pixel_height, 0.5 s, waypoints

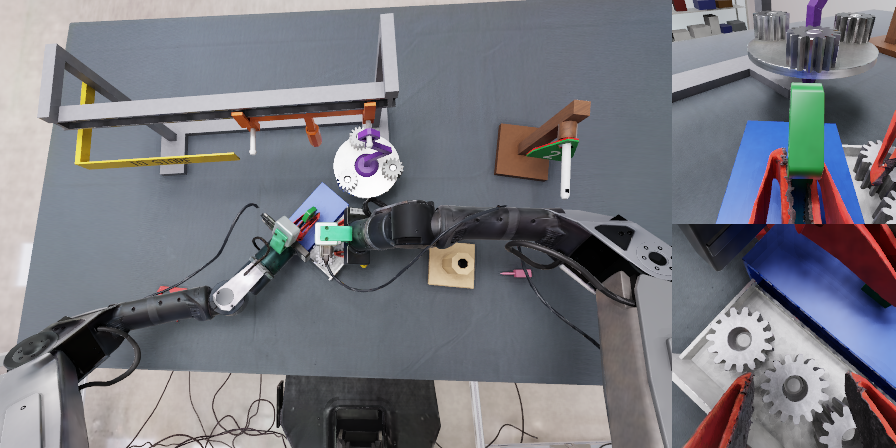R -36 664 65, -54 84 1, 0 -1 100, 46. L -94 650 116, 64 24 73, 75 1 -67, 10. Camera 717, -7 99 15, 100 7 0

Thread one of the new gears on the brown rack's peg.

R342242039499500500501 L313216067500500500490
